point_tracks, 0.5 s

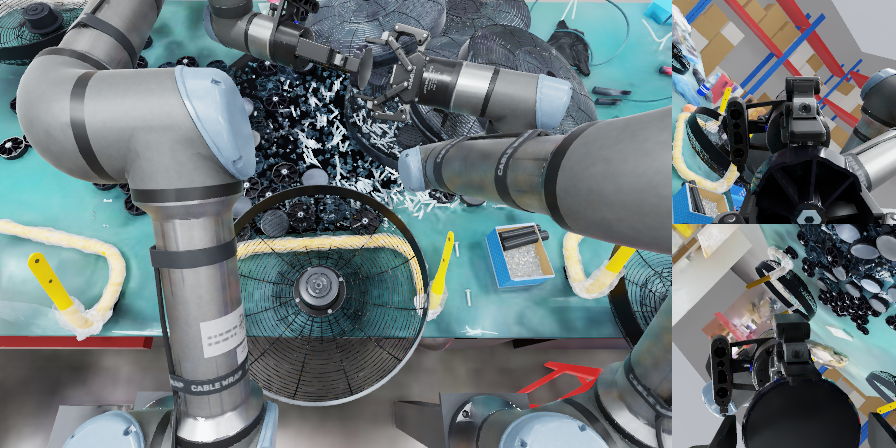R 43 -272 616, -90 -31 30, -20 92 34, 87. L 45 -271 615, 88 40 -25, -37 25 -89, 64. Camera 819, 0 -42 -91
0: (427.7, 81.4, 0.580)
1: (367.5, 34.7, 0.598)
2: (353.6, 100.1, 0.634)
10: (303.0, 49.5, 0.645)
11: (354.0, 64.9, 0.577)
12: (368.9, 71.9, 0.653)

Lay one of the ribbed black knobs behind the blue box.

0: (427.3, 81.2, 0.580)
1: (364.5, 47.2, 0.604)
2: (355.7, 88.6, 0.627)
10: (303.0, 49.6, 0.645)
11: (357.9, 66.7, 0.595)
12: (365.7, 70.4, 0.635)
